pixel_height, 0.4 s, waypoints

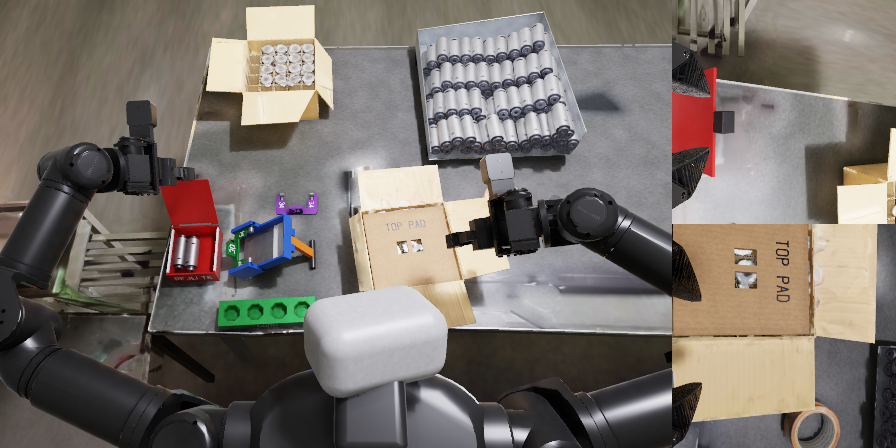R 268 914 431, -4 94 33, 99 0 12, 69. L -374 928 604, -2 86 51, 100 0 4, 43. Camera 1153, -1 89 46, 100 1 0

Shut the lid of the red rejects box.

R472241239500500500501 L178173218500498500501
